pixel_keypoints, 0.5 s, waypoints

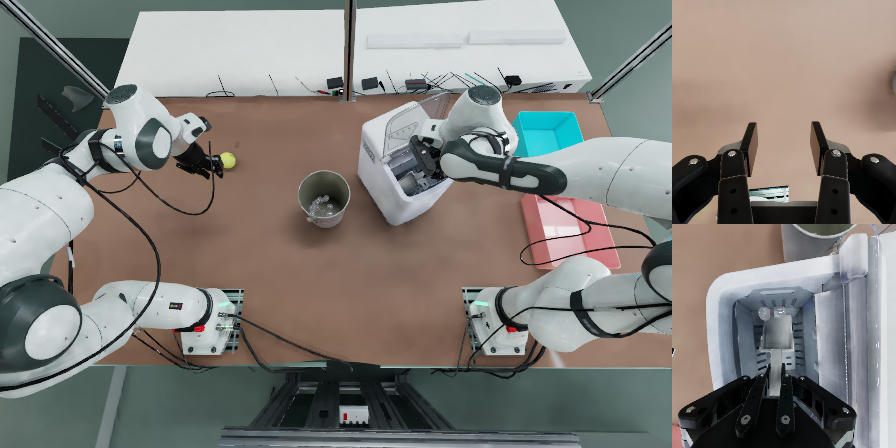R 308 -177 936, -7 32 95, -39 -88 27, 19. L -405 -162 899, 14 32 94, 99 -4 -13, 45. Camera 1066, -1 -32 -95

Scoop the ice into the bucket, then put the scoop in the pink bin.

R617391499594426493591419488 L356397500387426501371428499
